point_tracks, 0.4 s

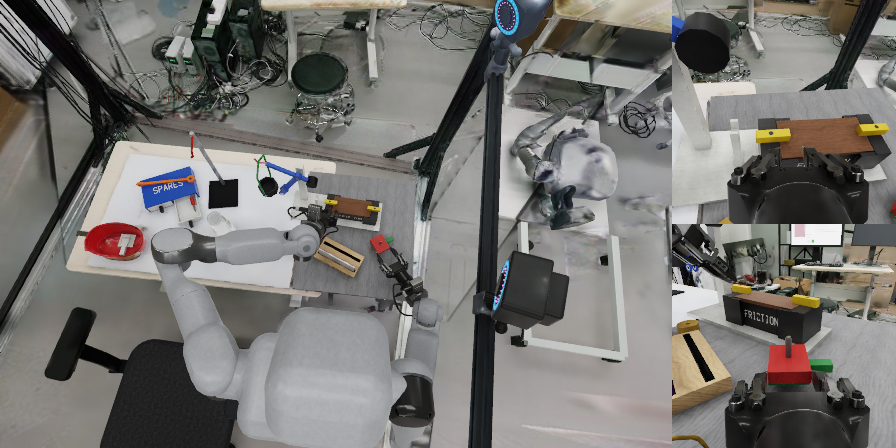R 181 101 1294, -42 -65 63, 89 -42 16, 52. L -11 -53 1265, 30 -36 89, 95 23 -23, 26. Camera 1294, 1 -36 -93
0: (399.8, 273.3, 1.218)
1: (374.9, 254.3, 1.289)
2: (391.1, 246.2, 1.300)
10: (322.6, 220.9, 1.159)
11: (339.0, 211.2, 1.260)
12: (327.4, 208.5, 1.271)

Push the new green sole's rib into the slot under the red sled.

0: (398.6, 274.8, 1.235)
1: (378.5, 253.9, 1.309)
2: (385.3, 250.5, 1.314)
10: (322.6, 220.9, 1.159)
11: (339.0, 211.2, 1.260)
12: (327.3, 208.5, 1.271)
